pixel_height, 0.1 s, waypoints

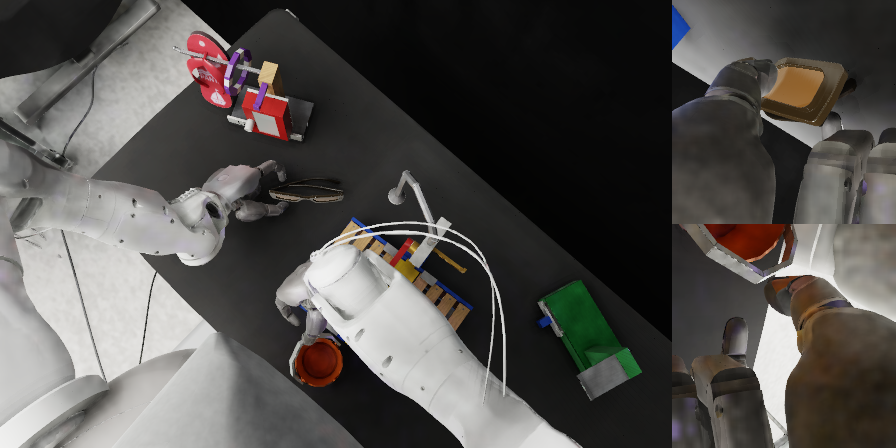R -59 876 6, 2 81 -58, 47 -52 -71, 25, tips -41 -82 195, -38 -112 194, -19 -80 96, 0 -82 92, 20 -87 81. L -112 974 276, 61 79 0, -11 8 99, 45, tips -47 74 199, -45 127 199, -17 78 100, 1 80 93, 21 83 84. Camera 998, 0 98 21, 100 0 0

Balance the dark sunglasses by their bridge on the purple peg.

R302330122500500500503t500500500i500501500 L282192024502502502503t500501500i500500500r500500500
